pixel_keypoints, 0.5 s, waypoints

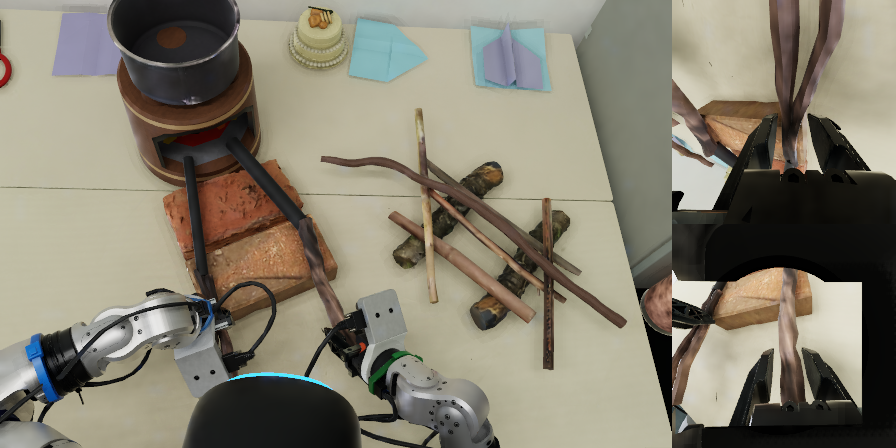R 7 143 816, -54 -31 79, 84 -21 49, 33. L -163 136 806, 13 21 97, -94 34 5, 32. Camera 847, 7 -45 -89

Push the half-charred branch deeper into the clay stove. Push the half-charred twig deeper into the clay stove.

R558719500499656509510649489 L346644501374654499388647501
